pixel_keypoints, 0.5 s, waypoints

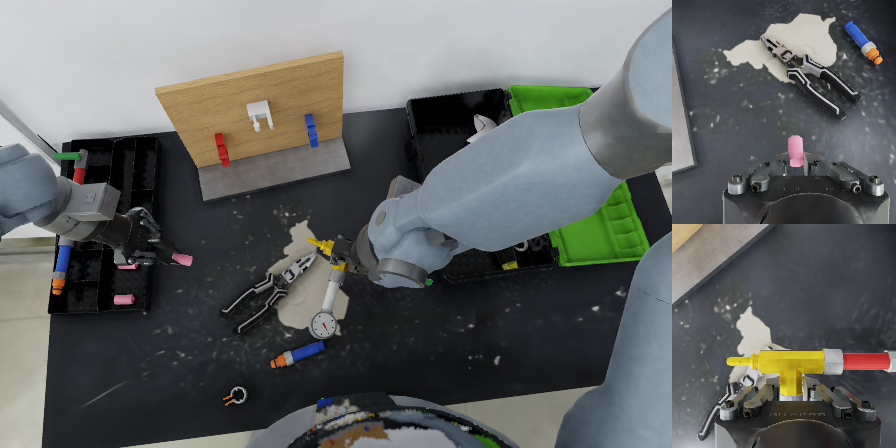R 9 70 876, -28 20 94, 91 37 20, 24. L -277 59 883, 43 37 82, -10 93 -36, 15. Camera 940, 0 -34 -94

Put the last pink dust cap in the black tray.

R528546500499558503510564497 L239541506295578515296561508
